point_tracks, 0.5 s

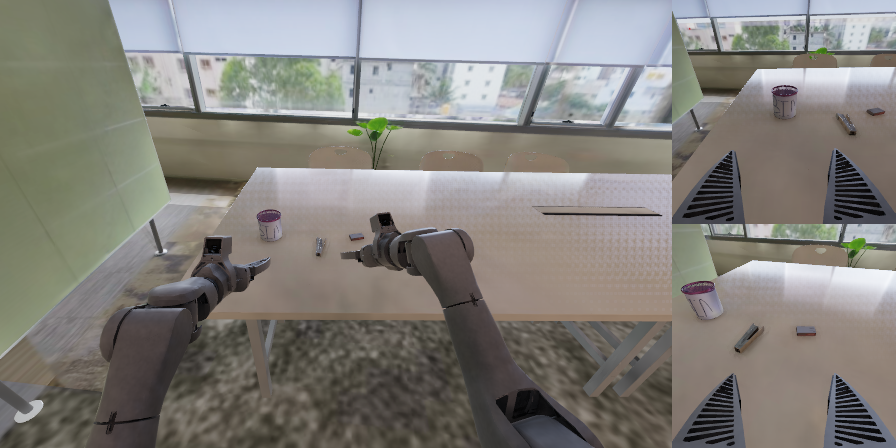R 81 88 838, -25 12 96, 96 -13 26, 118. L -250 102 745, -2 -9 100, 100 2 2, 119. Base. Camera 583, 2 -86 -50
0: (377.6, 251.7, 0.722)
1: (341.0, 256.0, 0.820)
2: (382.7, 248.9, 0.856)
10: (228.6, 273.0, 0.626)
11: (270.4, 261.4, 0.747)
12: (219.4, 260.8, 0.744)
base: (0.000, 0.000, 0.000)

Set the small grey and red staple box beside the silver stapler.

0: (377.7, 251.8, 0.722)
1: (341.0, 256.1, 0.820)
2: (382.8, 249.0, 0.856)
10: (228.7, 273.0, 0.626)
11: (270.4, 261.5, 0.747)
12: (219.4, 260.8, 0.744)
base: (0.026, 0.000, 0.000)
